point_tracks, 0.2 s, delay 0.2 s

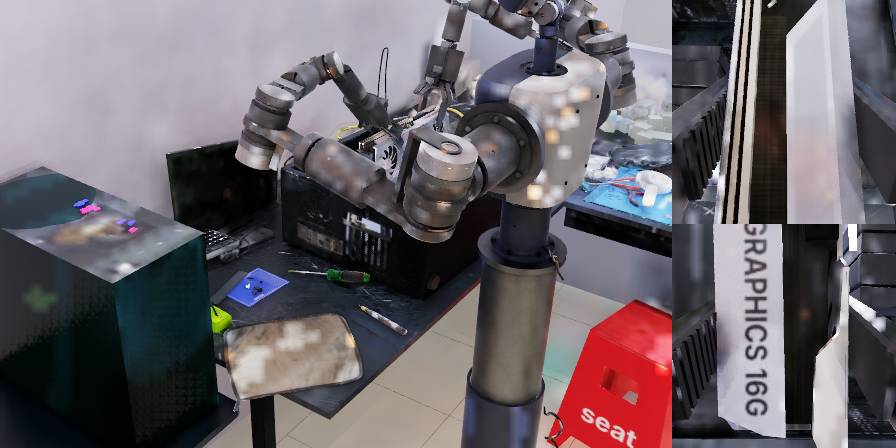R 244 -271 2271, -24 95 19, -78 -30 55, 52. L 134 -207 2149, 41 41 81, 78 30 -55, 52. Camera 1222, 0 -88 -48
0: (441.0, 75.5, 2.249)
1: (440.7, 123.9, 2.252)
2: (417.6, 117.4, 2.291)
10: (371.9, 115.4, 2.052)
11: (402.0, 144.0, 2.130)
12: (378.4, 136.8, 2.169)

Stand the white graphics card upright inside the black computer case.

0: (445.0, 73.9, 2.266)
1: (442.0, 121.1, 2.274)
2: (424.4, 116.1, 2.304)
10: (375.7, 113.2, 2.069)
11: (402.8, 140.9, 2.151)
12: (384.8, 135.4, 2.181)
